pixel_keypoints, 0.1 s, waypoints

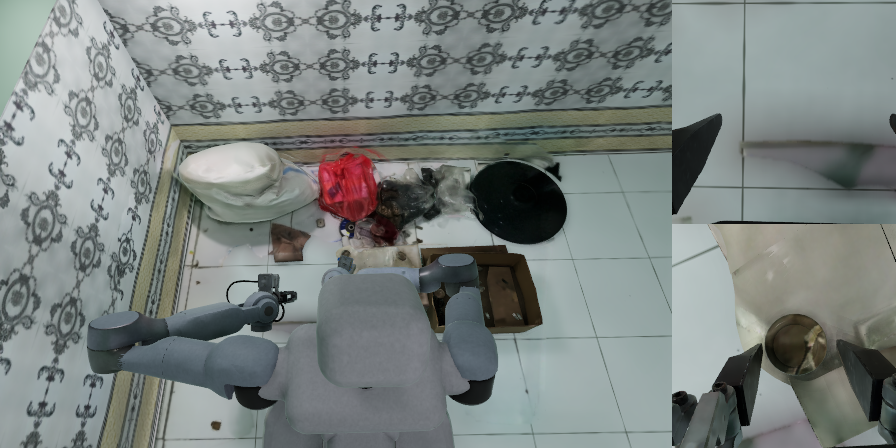R 38 234 1475, 12 20 97, 95 27 -17, 51. L -202 243 1368, 1 4 100, 100 -3 -1, 101. Camera 1557, -2 -45 -89

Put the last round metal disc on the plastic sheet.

R507587487499584489520595487 L437611500458603500426604500
